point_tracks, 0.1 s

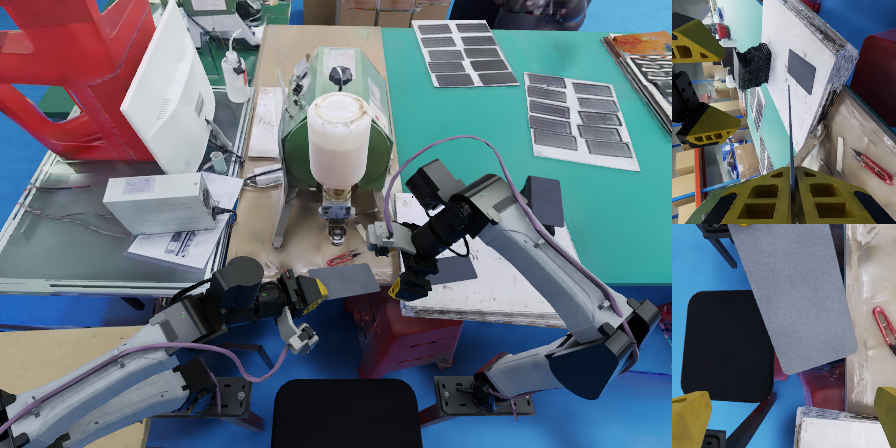R 105 88 684, -54 56 63, -7 -77 63, 88. L -27 131 677, 85 -4 52, -38 64 67, 2. Camera 868, 2 -55 -84
0: (435.8, 236.2, 0.609)
1: (395.6, 295.2, 0.650)
2: (386.3, 246.7, 0.718)
10: (260.6, 303.3, 0.614)
11: (319.6, 296.2, 0.684)
12: (323.6, 290.3, 0.670)

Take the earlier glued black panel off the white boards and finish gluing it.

0: (447.4, 237.8, 0.610)
1: (394.0, 290.2, 0.639)
2: (392.6, 244.8, 0.715)
10: (249.0, 297.2, 0.640)
11: (311.7, 290.3, 0.692)
12: (313.8, 285.7, 0.676)
